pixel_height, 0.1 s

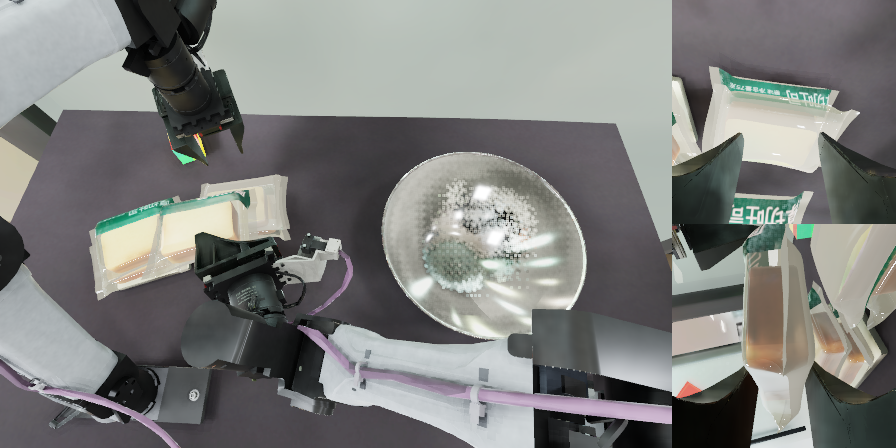R -186 427 151, -40 24 88, 8 97 -23, 32. L -198 433 317, -3 99 16, 93 -3 36, 56. Camera 561, -2 92 39, 100 2 0

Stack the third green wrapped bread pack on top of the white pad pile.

R151251140495477502497 L207138122497454493511
